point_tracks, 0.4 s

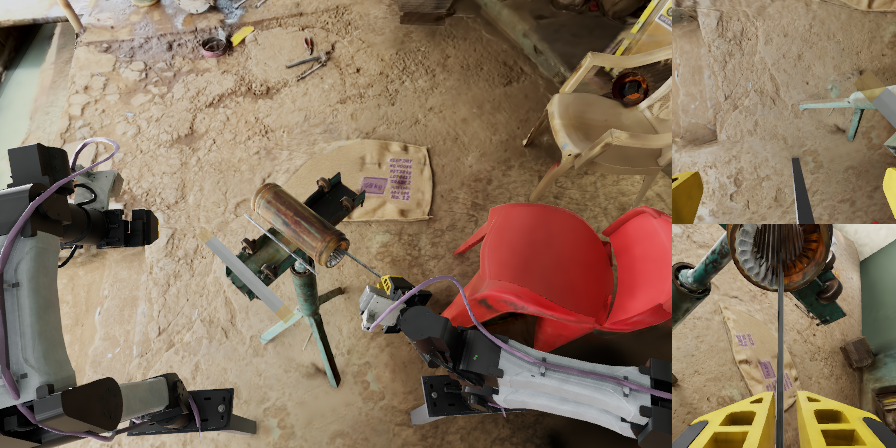R 100 123 775, -42 -54 73, 41 -83 -38, 11. L -390 15 686, -2 11 99, 100 -7 2, 94. Camera 1583, -1 -52 -86
0: (418.6, 327.0, 0.688)
1: (381.2, 289.7, 0.781)
2: (388.1, 278.0, 0.769)
10: (77.4, 225.1, 0.567)
11: (153.0, 230.1, 0.688)
12: (89.4, 234.3, 0.685)

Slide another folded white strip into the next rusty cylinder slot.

0: (421.5, 326.1, 0.694)
1: (381.5, 291.2, 0.787)
2: (390.3, 276.1, 0.772)
10: (77.3, 225.2, 0.567)
11: (153.0, 230.1, 0.688)
12: (89.4, 234.3, 0.685)
